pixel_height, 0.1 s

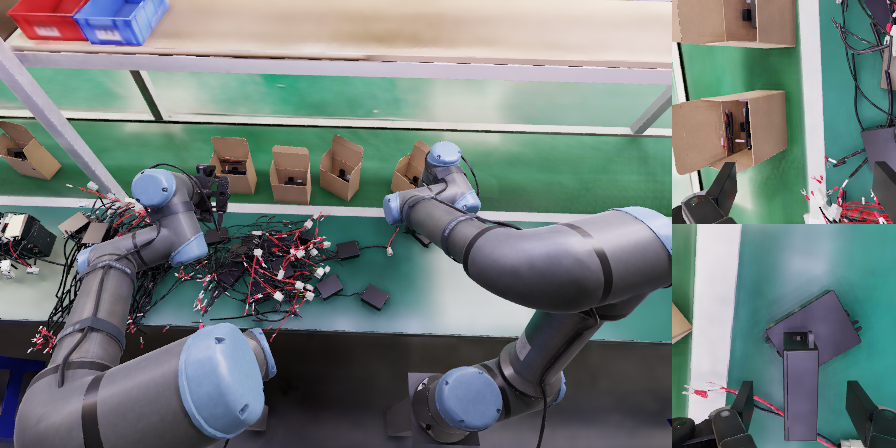R 271 938 606, 0 100 0, 12 0 -99, 64. L -326 777 589, 6 82 57, -9 57 -81, 88. Camera 1015, 1 84 54, 100 -1 0

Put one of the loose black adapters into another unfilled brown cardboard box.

R418223070500500500500 L216195238500500500499
